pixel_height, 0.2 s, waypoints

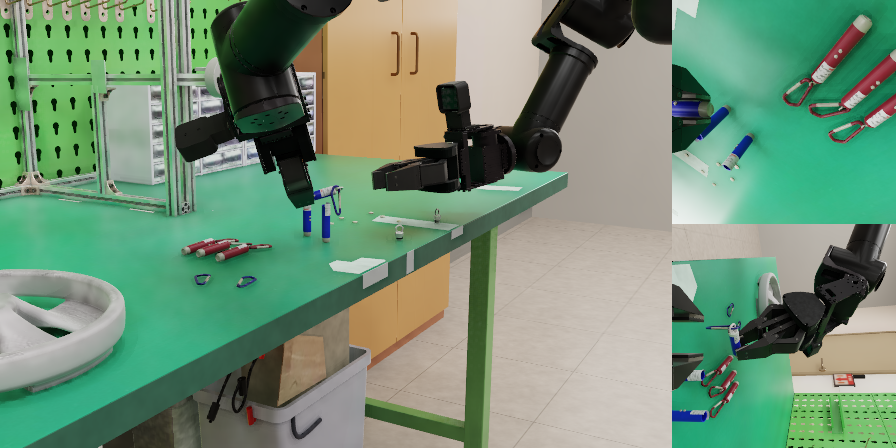R 77 203 1230, -79 8 -61, -60 6 80, 26. L -49 213 1153, 19 79 58, -19 -55 81, 13. Camera 297, 0 22 98, 100 0 0

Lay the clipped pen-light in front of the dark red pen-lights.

R387179094500515489500 L300197082490486497498
